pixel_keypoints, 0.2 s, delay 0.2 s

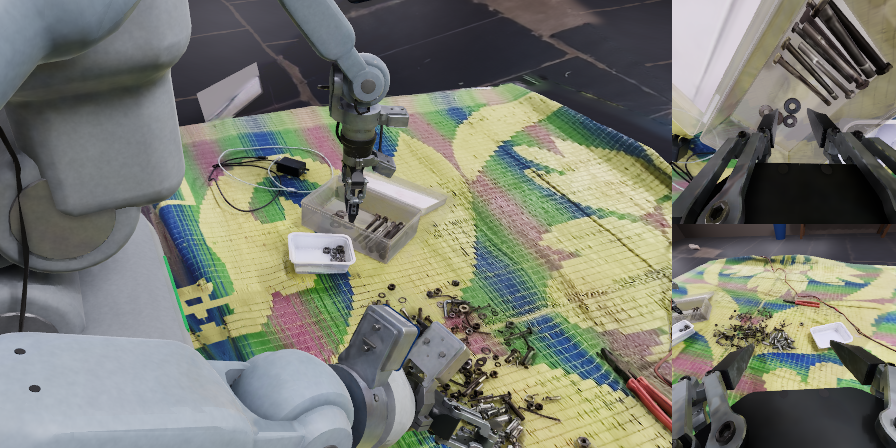R 144 190 717, 61 16 77, 65 46 -61, 101. L 29 -20 1332, -7 81 58, 12 59 -80, 40. Camera 809, 0 -81 -59

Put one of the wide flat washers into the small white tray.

L520411501516500499512472502
